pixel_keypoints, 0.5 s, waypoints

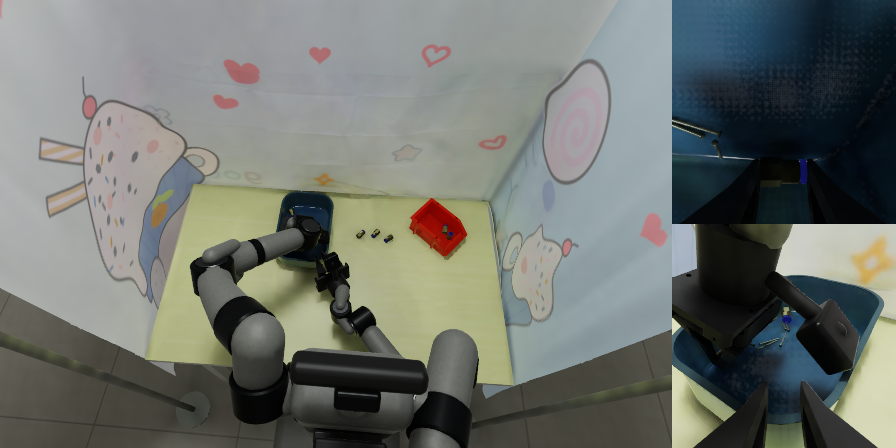R -49 95 1216, -47 -67 58, 88 -41 25, 20. L -154 69 1283, -34 48 81, 5 87 -49, 29. Camera 1182, 2 -49 -87

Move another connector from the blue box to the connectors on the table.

R503596503476558504491547505 L470482453463516466464507455
